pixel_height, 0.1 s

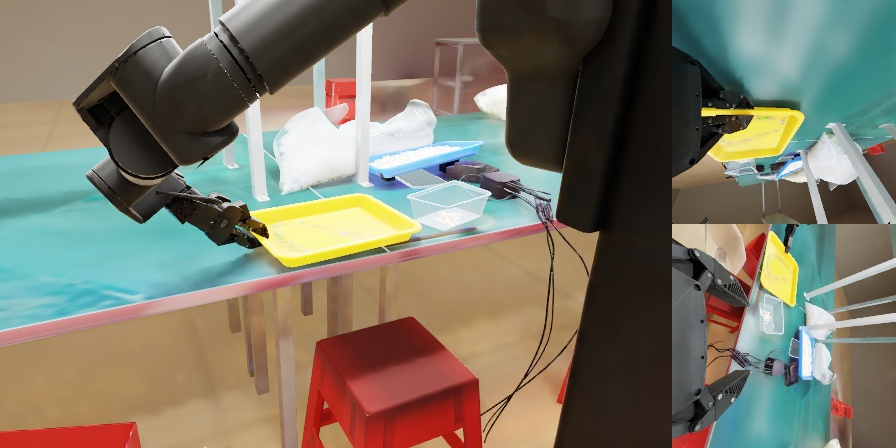R 481 235 1027, -54 58 61, 76 4 65, 108. L -156 416 943, 45 59 67, 56 -77 30, 11. Camera 448, 0 38 92, 100 0 0

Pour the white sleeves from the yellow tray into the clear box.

L260235034499500499513
